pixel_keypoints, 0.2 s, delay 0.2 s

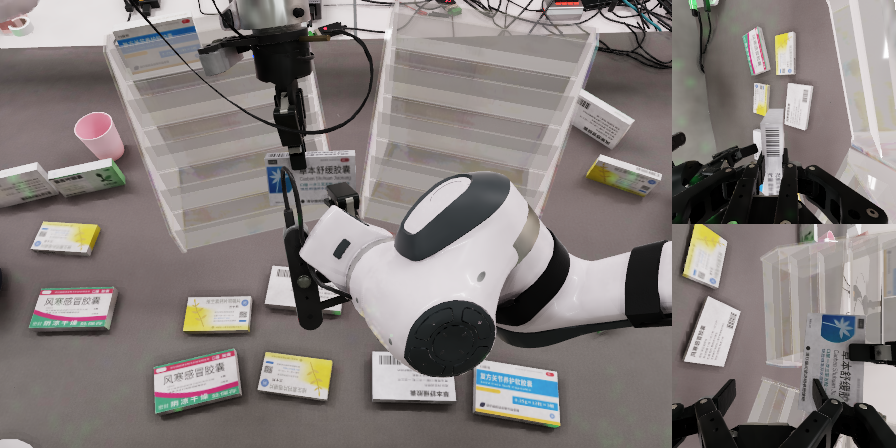R 1 8 688, -25 -23 94, -16 -95 -27, 88. L -53 -94 684, 12 88 45, 2 -46 89, 22. Camera 799, -4 -52 -86

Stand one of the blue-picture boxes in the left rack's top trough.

R529513556516549543495445558 L422200441441330460439345467
